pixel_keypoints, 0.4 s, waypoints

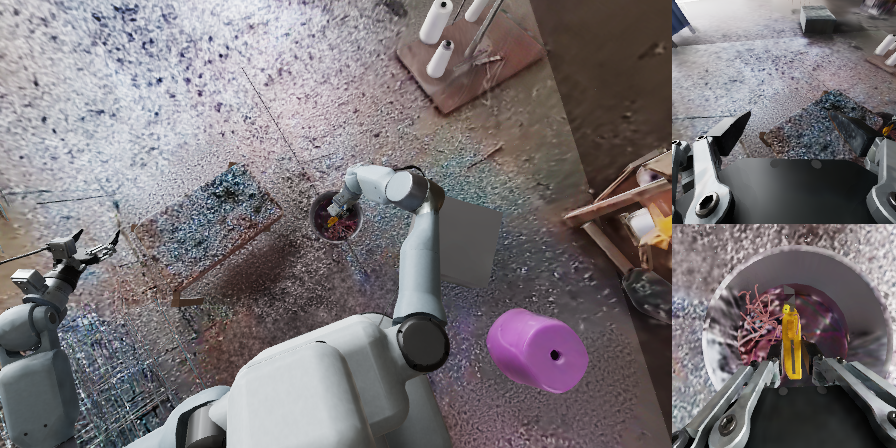R 6 -32 1380, -25 42 87, -68 -72 15, 25. L -653 15 900, 2 -69 72, 100 2 -1, 101. Camera 1418, 0 -20 -98

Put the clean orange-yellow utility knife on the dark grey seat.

R512464428506488435502483432
